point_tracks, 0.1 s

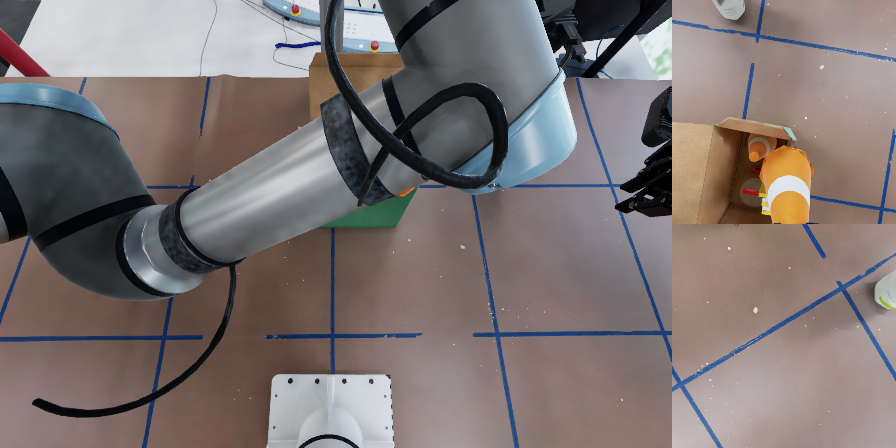R 492 -46 530, -1 35 94, 50 -81 31, 40. L 119 -147 449, -2 35 94, 17 92 -34, 22. Camera 796, 1 -35 -94
0: (707.4, 157.8, 0.417)
1: (624.1, 211.2, 0.520)
2: (631.9, 183.0, 0.539)
10: (449.7, 47.1, 0.336)
11: (423.6, 133.1, 0.441)
12: (416.0, 109.3, 0.456)

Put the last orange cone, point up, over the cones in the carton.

0: (707.5, 157.9, 0.417)
1: (624.2, 211.1, 0.520)
2: (631.9, 183.2, 0.539)
10: (443.5, 13.0, 0.357)
11: (418.5, 97.0, 0.466)
12: (415.1, 86.3, 0.473)
